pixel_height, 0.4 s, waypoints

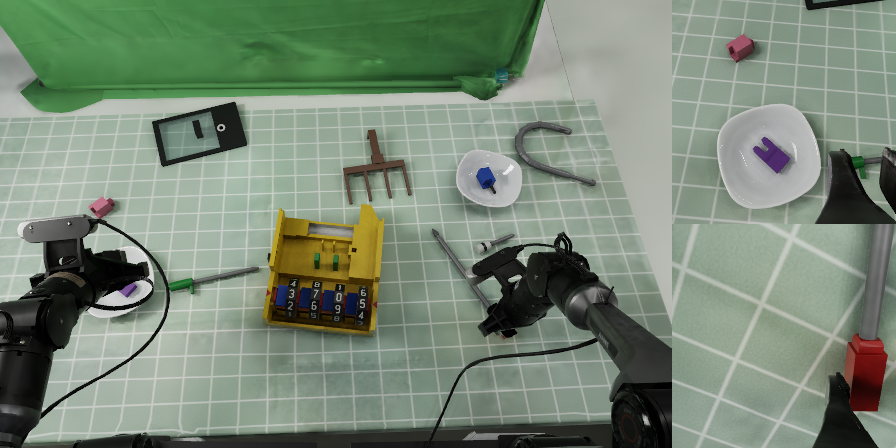R 291 823 217, 0 100 -3, 87 1 48, 37. L -326 663 266, -7 76 64, 99 0 12, 23. Camera 860, 0 90 44, 100 0 0

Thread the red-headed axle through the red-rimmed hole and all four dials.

R502323014501500500499 L110259197500500500499
